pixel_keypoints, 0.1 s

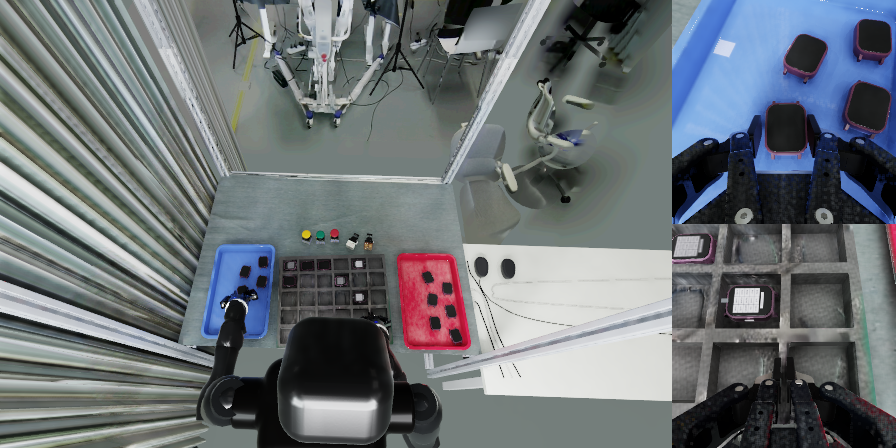R 132 351 1225, -2 -11 99, 100 -1 2, 7. L -378 272 1282, -18 -17 97, 96 -23 14, 46. Camera 1283, 1 -48 -88

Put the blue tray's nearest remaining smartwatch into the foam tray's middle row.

R539657500532637500537636500 L404618502410600499404601504
